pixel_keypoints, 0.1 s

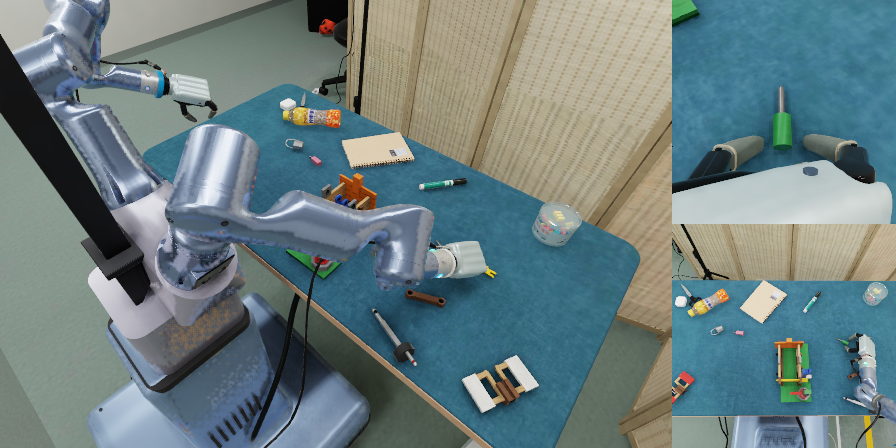R 285 78 970, -17 4 98, 97 -19 18, 34, tips -6 68 134, -4 125 141, -12 86 85, -30 85 81, -49 91 78. L -407 -322 1168, -2 54 84, 94 -27 19, 33, tips -8 67 135, -6 123 142, 5 86 86, 23 87 81, 41 93 79. Camera 780, 0 -68 -73

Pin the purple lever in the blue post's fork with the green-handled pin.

R636549505602549505619544504m500500500 L356293500374340499361344501t500500500i500500500r500500500
